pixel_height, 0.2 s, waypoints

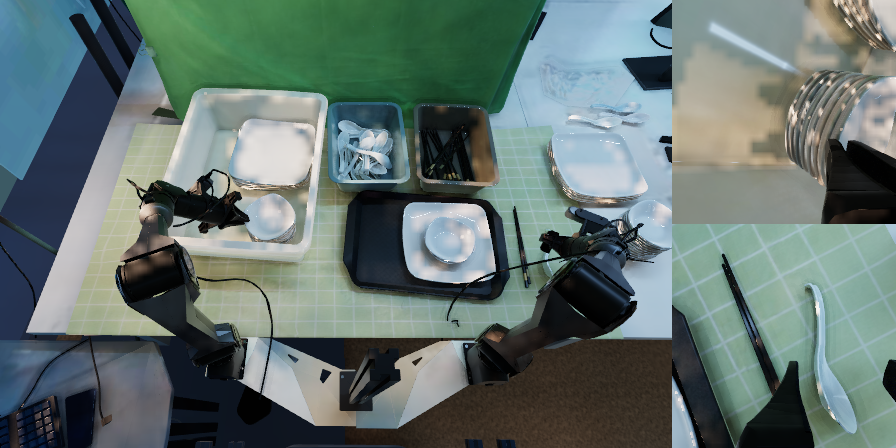R 573 851 381, 18 91 37, 89 1 -45, 69. L -237 818 457, 56 79 25, 72 -61 32, 9. Camera 925, 0 88 47, 100 0 0

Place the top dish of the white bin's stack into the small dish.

R560250073500499500501 L243219100499499501499
